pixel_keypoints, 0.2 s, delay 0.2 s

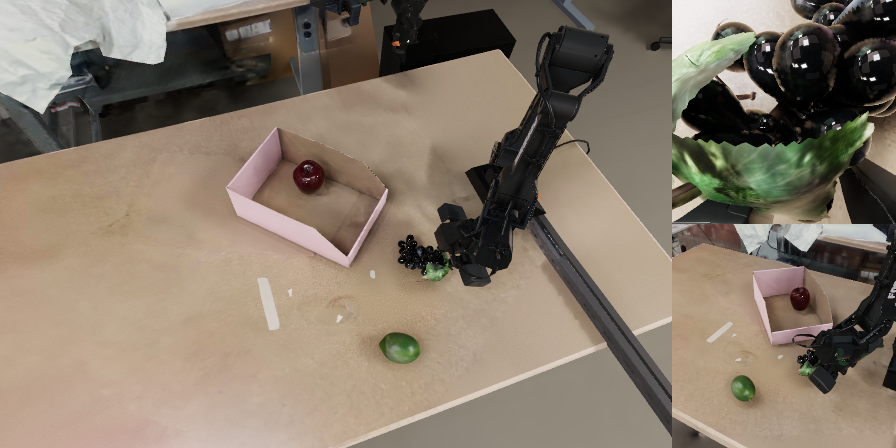R 232 80 946, -49 51 71, -19 -86 48, 26. Camera 878, 0 -52 -85

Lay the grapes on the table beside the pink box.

R636513502600565503595541499
